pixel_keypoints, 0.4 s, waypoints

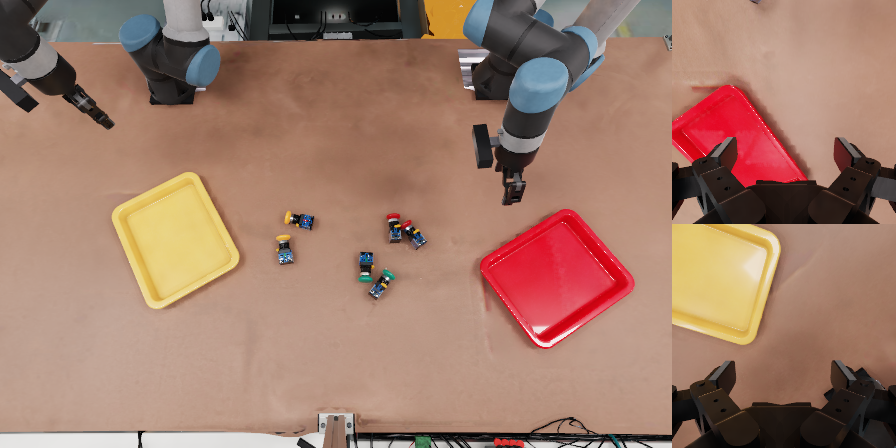R -532 -245 776, 3 29 96, -76 -61 21, 85. L 380 -88 792, 21 48 85, 6 -88 48, 85. Camera 942, -1 -33 -94

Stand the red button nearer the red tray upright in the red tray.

R219280500 L601441628616471584593514607
